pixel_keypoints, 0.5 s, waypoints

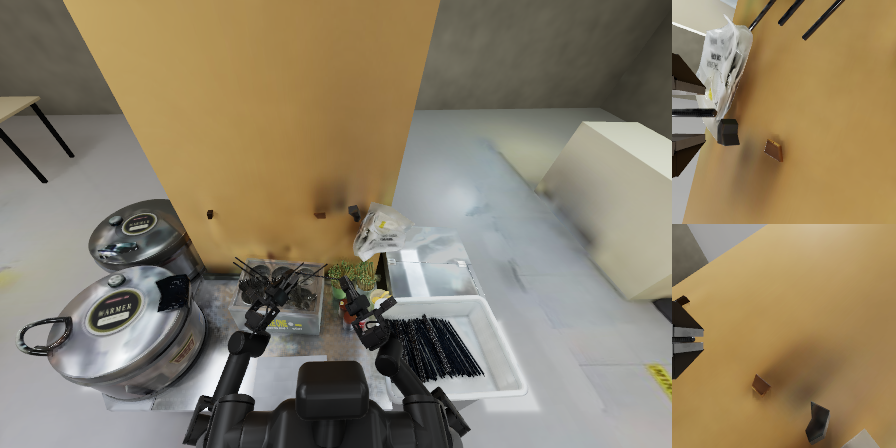R 31 207 982, -48 -82 32, 48 6 87, 5. L -172 207 1082, 57 -68 47, -32 -71 -63, 31. Camera 1317, 3 -70 -71

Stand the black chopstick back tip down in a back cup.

R525629500508585505509584495 L440607507460569516462573498
